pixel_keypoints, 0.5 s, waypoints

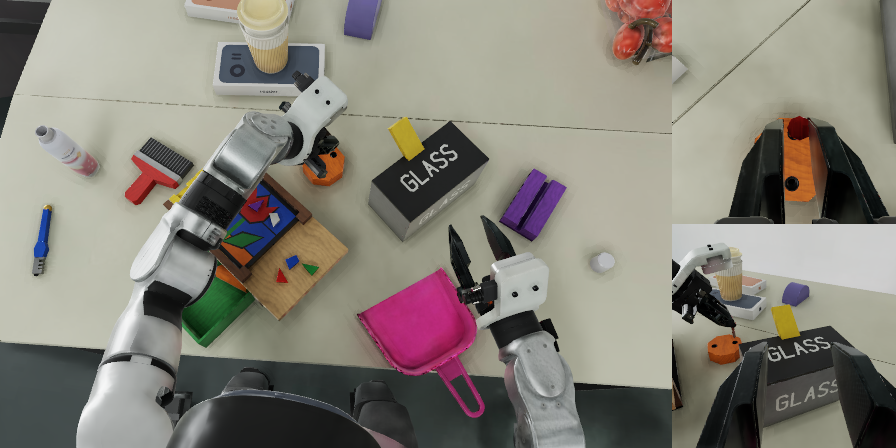R 151 6 581, -31 -87 38, 95 -30 7, 33. L -5 -124 744, 51 -15 85, 65 71 -26, 12. Camera 728, 0 -35 -94

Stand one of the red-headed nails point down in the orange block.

R678658501609520500656497500 L448381519501386519492372514
